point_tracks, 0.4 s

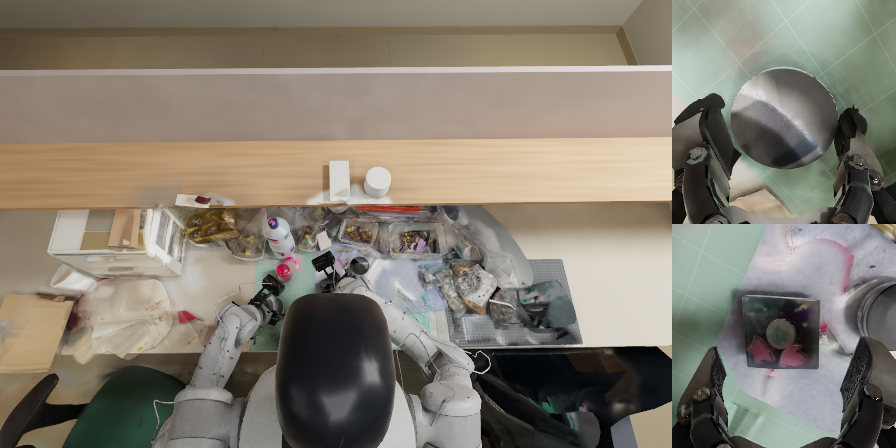R -2 198 1305, -23 0 97, 86 -47 20, 99. L -215 284 1308, 25 3 97, 81 55 -22, 80. Camera 1343, 1 -39 -92
0: (344.4, 288.9, 1.188)
1: (320.0, 291.9, 1.292)
2: (350.4, 274.3, 1.317)
10: (256.2, 315.3, 1.192)
11: (283.6, 317.2, 1.297)
12: (260.8, 299.5, 1.319)

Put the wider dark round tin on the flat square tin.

0: (347.5, 282.5, 1.144)
1: (321.2, 285.4, 1.247)
2: (352.5, 266.6, 1.272)
10: (259.9, 313.2, 1.184)
11: (285.2, 313.5, 1.291)
12: (266.2, 298.9, 1.310)
